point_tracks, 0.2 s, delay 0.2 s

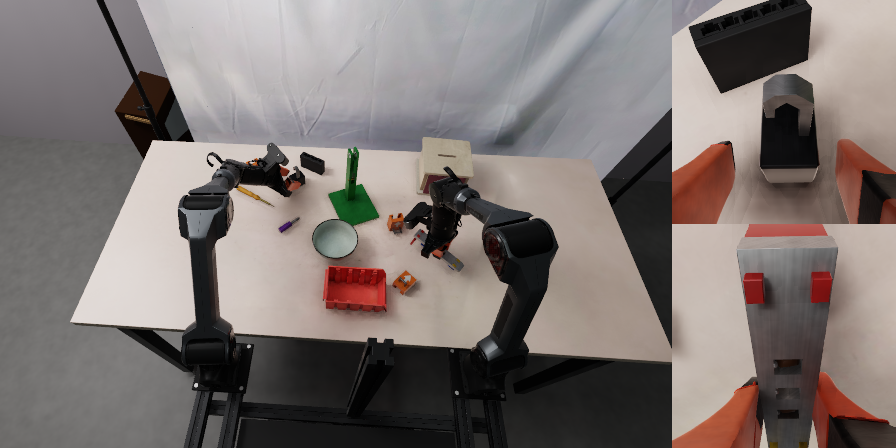R 282 70 1006, 16 66 73, 65 -63 43, 28. L -143 -143 1168, 61 -2 79, 59 68 -43, 58. Camera 943, 2 -54 -84
0: (442.6, 220.4, 0.918)
1: (435.5, 255.9, 0.996)
2: (444.9, 244.3, 1.016)
10: (261.1, 175.6, 1.072)
11: (297.3, 186.5, 1.151)
12: (283.9, 170.9, 1.184)

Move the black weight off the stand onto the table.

0: (443.9, 216.3, 0.903)
1: (439.2, 249.3, 0.987)
2: (443.1, 244.4, 0.996)
10: (266.0, 175.3, 1.083)
11: (301.3, 185.9, 1.162)
12: (287.9, 170.6, 1.195)
